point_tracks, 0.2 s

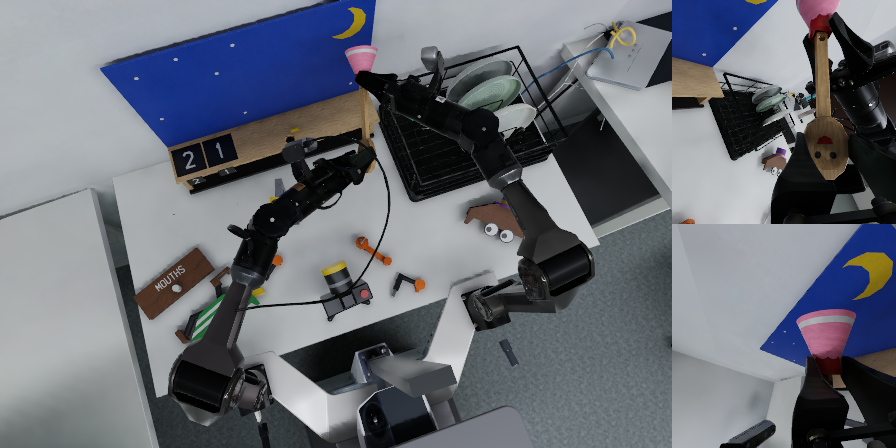R 56 -264 768, -84 -47 27, 35 -10 93, 28. L 45 -127 773, 71 -58 41, 52 4 -85, 48. Camera 1080, 0 -28 -96
0: (424.8, 106.4, 0.736)
1: (362.4, 77.3, 0.746)
2: (369.9, 83.1, 0.790)
10: (313.3, 191.0, 0.724)
11: (371.4, 153.5, 0.744)
12: (350.5, 157.3, 0.802)

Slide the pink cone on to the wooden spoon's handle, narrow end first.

0: (424.6, 110.4, 0.737)
1: (364.6, 82.7, 0.759)
2: (367.6, 85.0, 0.778)
10: (313.2, 191.0, 0.724)
11: (364.3, 154.9, 0.763)
12: (357.0, 156.1, 0.783)
